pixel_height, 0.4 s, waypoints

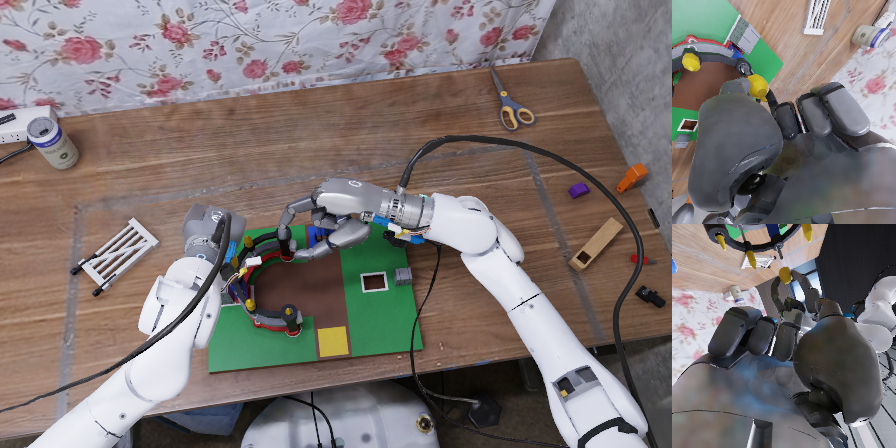R -68 758 349, -71 57 -40, 63 27 -73, 27, tips -67 -146 225, -64 -182 227, -24 -140 128, -9 -151 127, 10 -155 115. L -184 844 359, -26 96 -5, -22 0 98, 26, tips -66 155 207, -66 190 208, -31 151 116, -11 156 108, 6 158 101. Camera 1037, 0 89 45, 100 0 0

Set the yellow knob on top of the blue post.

R293244279500500500503t500499500i500500500 L230263185500500500474i500500500r500500500l500500500
